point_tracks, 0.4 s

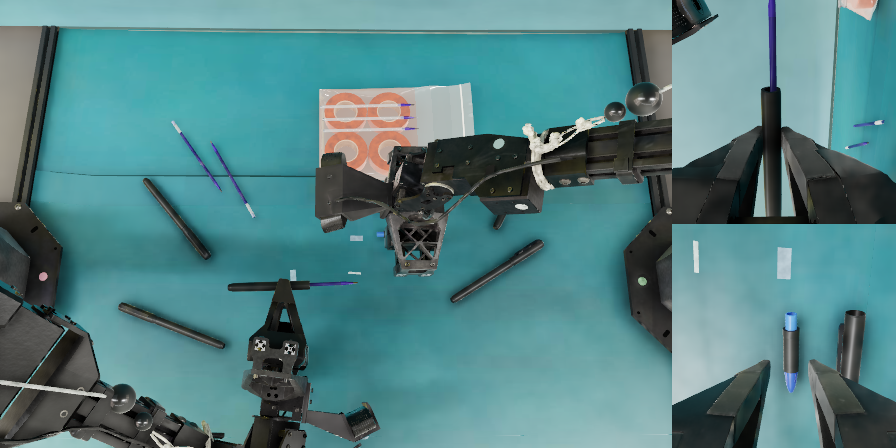R 80 7 805, -13 29 95, -3 -96 29, 20. L -55 78 707, 13 -95 29, -3 28 96, 8. Camera 801, 0 -30 -95
0: (421.4, 198.6, 0.691)
1: (398.6, 244.3, 0.799)
2: (396.8, 214.6, 0.811)
10: (271.3, 401.0, 0.672)
11: (288.3, 294.4, 0.720)
12: (287.1, 290.0, 0.693)

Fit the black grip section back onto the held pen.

0: (420.2, 202.1, 0.703)
1: (397.8, 246.5, 0.811)
2: (396.1, 216.9, 0.823)
10: (271.3, 401.0, 0.672)
11: (288.1, 293.8, 0.716)
12: (287.3, 290.6, 0.697)
